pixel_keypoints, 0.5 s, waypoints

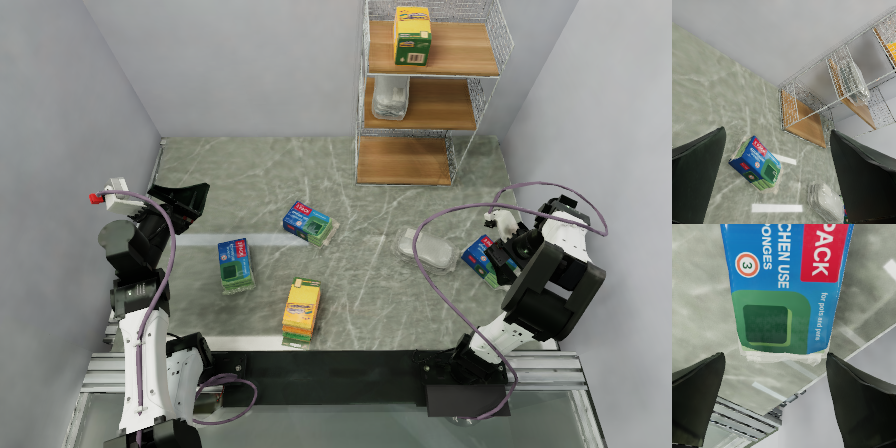R 443 115 979, -18 34 92, 77 -53 35, 84. L -302 -60 805, 14 -84 53, 68 -30 -67, 85. Camera 974, 1 -51 -86

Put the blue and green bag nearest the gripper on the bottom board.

R695559545653592542680557541 L335531500367443500346470500
